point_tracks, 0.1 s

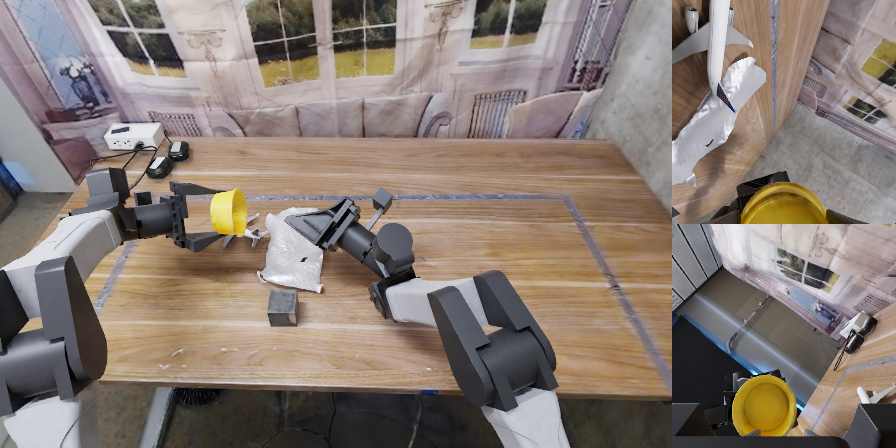R -79 -1 725, -79 -58 18, 12 14 98, 37. L -207 -20 728, 79 -17 59, -6 -98 -20, 71. Camera 669, -1 -69 -72
0: (345.1, 262.6, 0.703)
1: (289.8, 221.3, 0.697)
2: (296.8, 225.6, 0.753)
10: (156.0, 224.2, 0.657)
11: (221.6, 188.7, 0.718)
12: (227.3, 237.0, 0.737)

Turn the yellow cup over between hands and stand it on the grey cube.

0: (345.8, 255.2, 0.697)
1: (290.3, 212.9, 0.679)
2: (295.2, 216.4, 0.736)
10: (152.5, 214.8, 0.635)
11: (222.5, 187.0, 0.690)
12: (227.4, 215.1, 0.702)
